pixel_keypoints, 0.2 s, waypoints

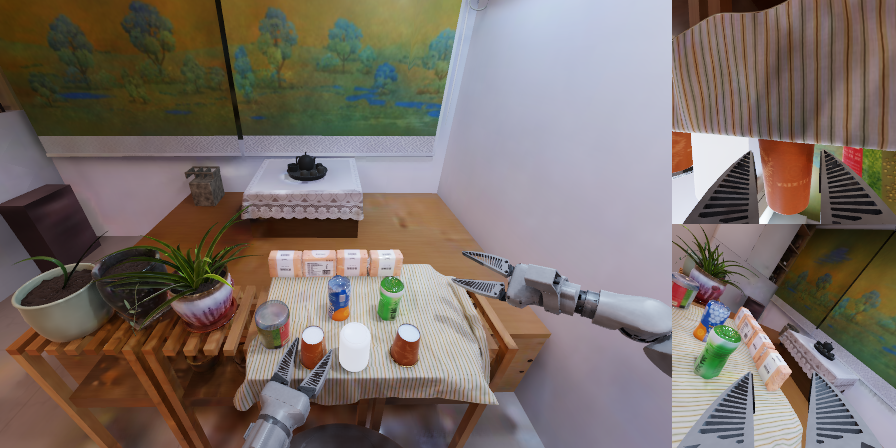R 345 119 739, -72 -19 67, 48 -83 29, 74. L -58 310 669, 35 -46 82, -94 -19 29, 81. Base. Camera 646, 1 -86 -51

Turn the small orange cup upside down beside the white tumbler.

R676587500618590498632541501 L450766481456682485496704481 B500500500
